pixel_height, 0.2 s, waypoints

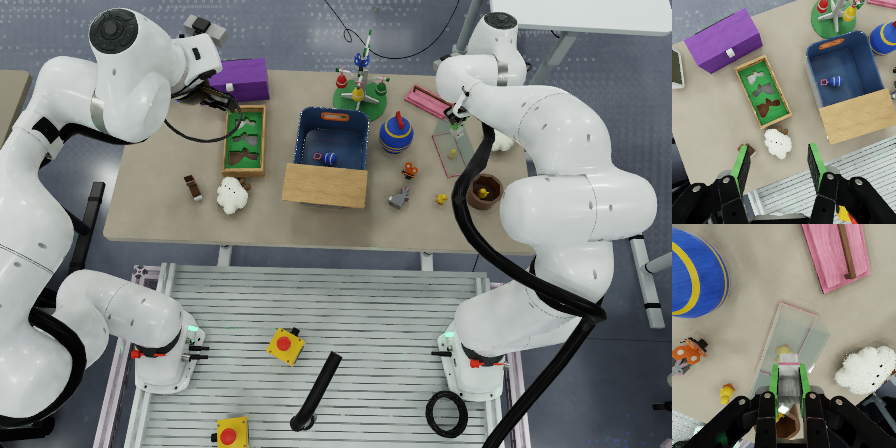R 356 1023 736, -1 100 -1, 84 1 54, 23. L -243 775 601, 13 91 39, 93 2 -36, 65. Camera 1149, 2 92 39, 100 -2 0

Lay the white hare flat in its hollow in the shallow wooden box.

R458123126500500500478 L224104336504531499484
